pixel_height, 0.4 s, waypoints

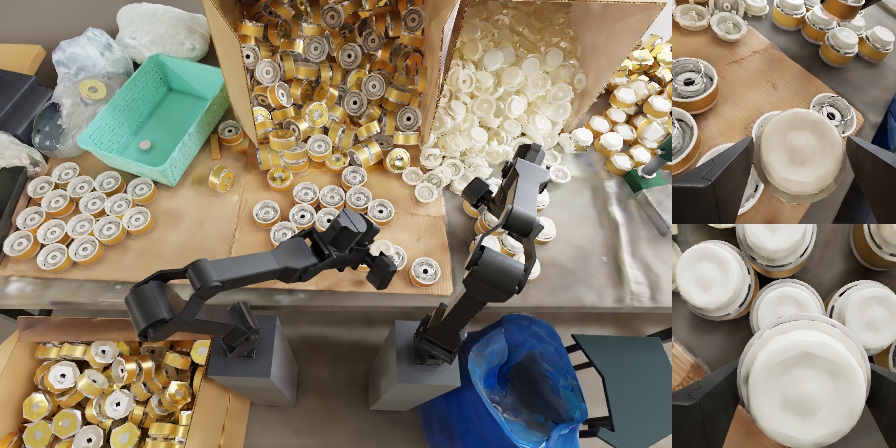R 399 850 480, 16 97 15, 68 0 -73, 67. L 108 812 383, 70 61 36, 60 -23 -76, 57. Camera 940, 1 88 48, 100 -1 0

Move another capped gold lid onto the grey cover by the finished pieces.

R553247090500519500495 L371260094510518533497
